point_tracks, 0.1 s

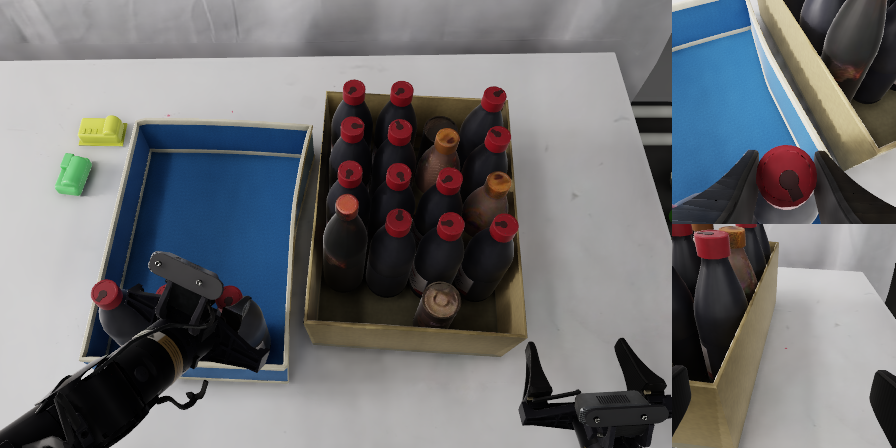R 284 152 711, -4 -74 67, 100 -5 1, 100. L -125 88 703, 33 -28 90, 89 41 -20, 31. Camera 865, 1 -46 -89
0: (613.1, 455.7, 0.631)
1: (526.7, 356.2, 0.710)
2: (628.1, 351.2, 0.712)
10: (168.4, 347.8, 0.595)
11: (247.0, 309.7, 0.698)
12: (209.5, 290.8, 0.708)

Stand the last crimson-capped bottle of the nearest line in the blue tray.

0: (613.1, 455.7, 0.631)
1: (526.8, 356.1, 0.710)
2: (628.2, 351.1, 0.712)
10: (168.2, 347.9, 0.595)
11: (234.5, 305.0, 0.703)
12: (219.7, 297.6, 0.707)
